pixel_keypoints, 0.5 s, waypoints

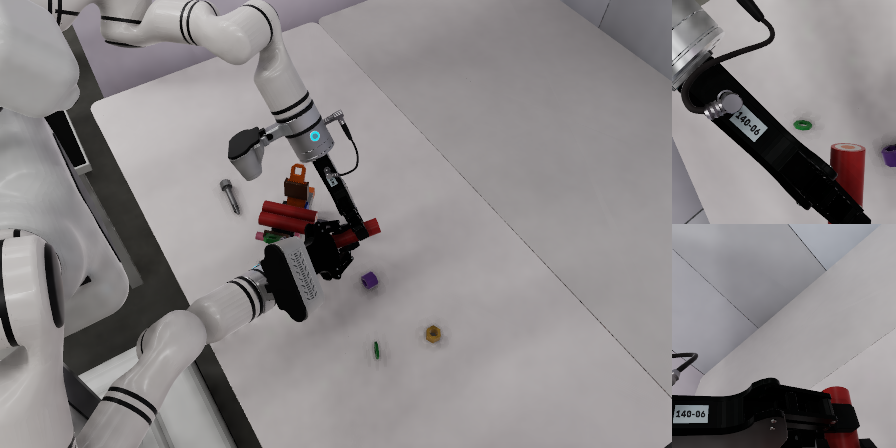R 18 20 889, 64 -36 68, 36 92 15, 24. L 35 5 890, 45 77 45, -14 -44 89, 27. Camera 935, 0 -57 -82

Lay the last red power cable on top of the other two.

R458568500508506501515533499 L487409499521499491525512507
